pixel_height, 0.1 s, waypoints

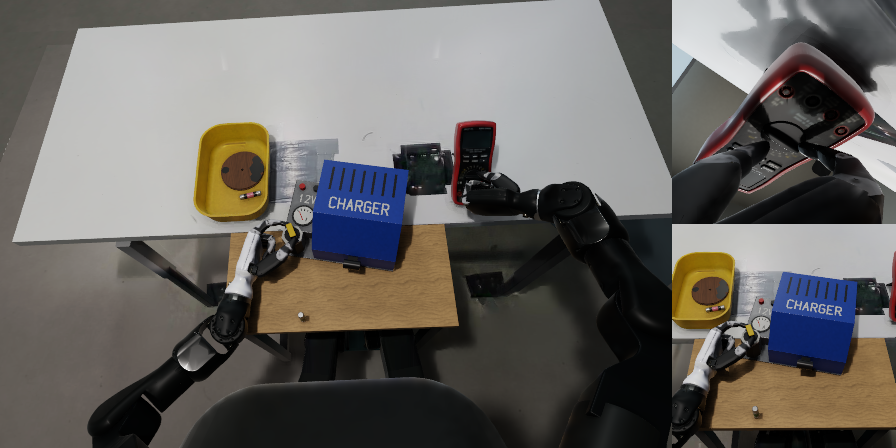R 257 781 444, -18 38 91, -77 53 -37, 23, tips -6 89 168, -6 137 177, -16 96 119, -34 97 119, -51 98 109. L -128 773 325, 90 -6 43, -43 -2 90, 29, tips -14 93 170, -15 147 177, 1 103 122, 22 107 121, 38 109 117. Camera 853, -4 91 40, 100 5 0

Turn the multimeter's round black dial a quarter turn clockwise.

R474178070501516518506t500501500i500499500 L291232080494518516483t500500500i500500500
